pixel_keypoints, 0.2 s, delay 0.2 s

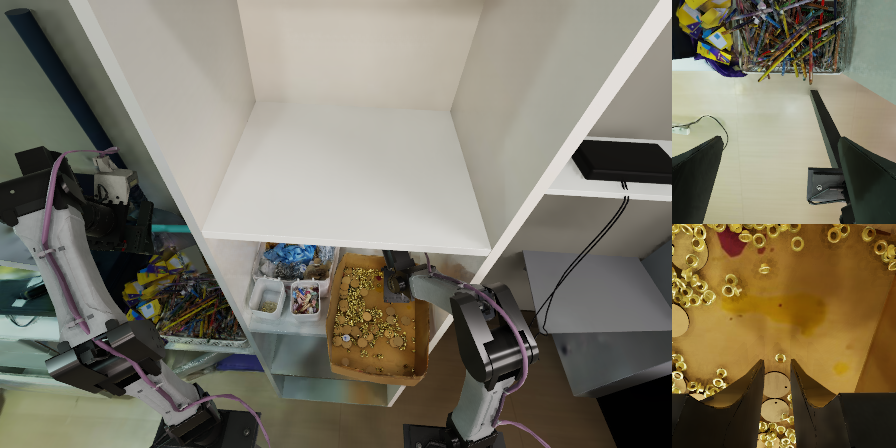R 166 217 950, -1 23 97, 100 3 0, 19. L -432 46 668, -1 17 99, 100 8 0, 87. Camera 899, 2 -64 -77

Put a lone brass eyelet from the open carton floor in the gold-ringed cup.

R564610506551610506561610505 L251522500
